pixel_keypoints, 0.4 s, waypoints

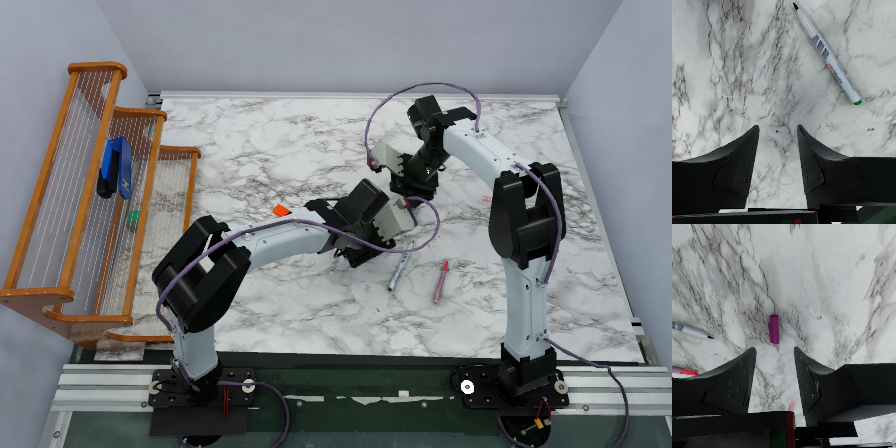R 178 -66 1067, -35 46 82, 3 -87 50, 48. L 53 52 1005, 41 15 90, 40 86 -32, 46. Camera 951, 0 -49 -87

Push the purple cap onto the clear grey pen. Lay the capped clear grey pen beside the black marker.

R604413499577477498576436501 L531555482565553484539521482
